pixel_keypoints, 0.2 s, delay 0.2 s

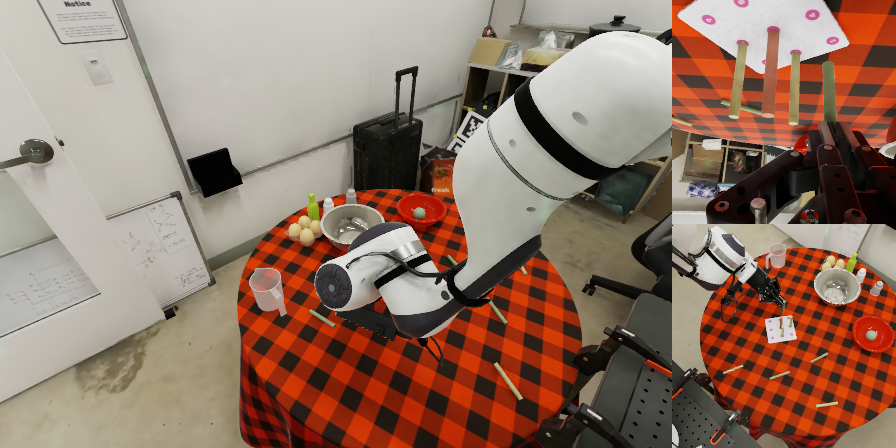R 142 122 792, 42 10 90, -86 -27 43, 8. Camera 709, -4 -78 -62

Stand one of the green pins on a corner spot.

R541580541560575536553571532
